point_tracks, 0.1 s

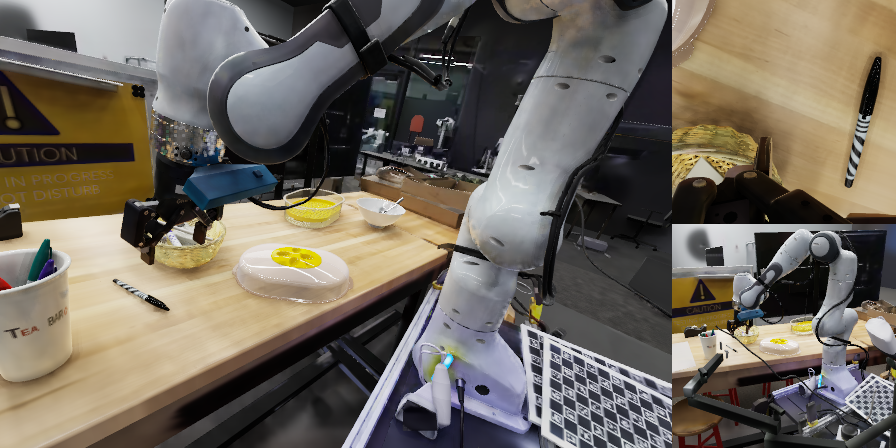R -262 45 441, -37 83 42, -40 27 -88, 87. Camera 334, 16 -92 -36
0: (184.9, 186.4, 0.391)
1: (202.1, 241.0, 0.488)
2: (140.9, 264.7, 0.395)

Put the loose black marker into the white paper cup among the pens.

0: (175.6, 188.6, 0.390)
1: (195.0, 242.4, 0.488)
2: (131.7, 266.5, 0.395)
